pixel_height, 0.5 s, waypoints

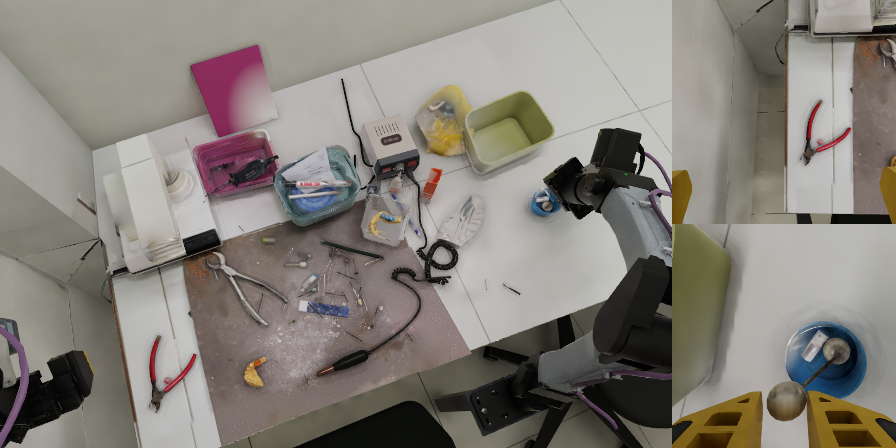R 453 857 437, 3 88 48, 62 36 -70, 18. L -393 643 48, -20 86 46, 93 2 36, 93. Camera 959, 0 92 38, 100 0 0

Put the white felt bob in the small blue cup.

R551191073491499503482 L035379317
